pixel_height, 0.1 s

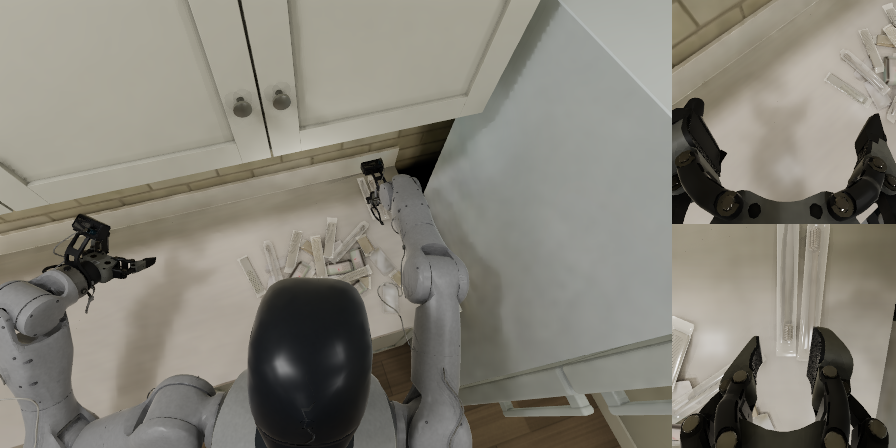R 162 1030 648, -15 86 48, 95 0 31, 43. L -478 811 354, 32 58 75, 92 -2 -39, 121. Camera 1120, 2 88 47, 100 -2 0

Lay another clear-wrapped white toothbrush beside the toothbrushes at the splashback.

R373197093502505505501
